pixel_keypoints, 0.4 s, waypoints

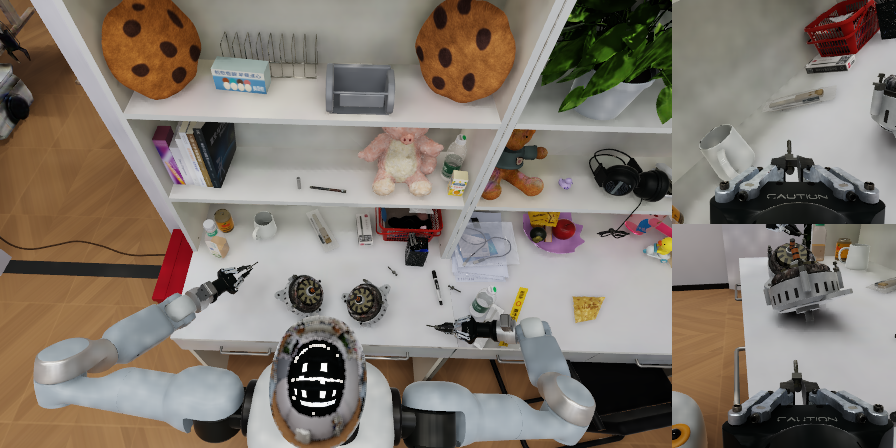R 350 354 1368, -88 7 47, 22 -81 55, 10. L -300 153 1399, 55 -35 76, 60 80 -7, 13. Camera 1368, 1 -57 -82

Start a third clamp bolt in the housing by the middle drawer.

R623644387584651400584641395 L414585461442569465441561461
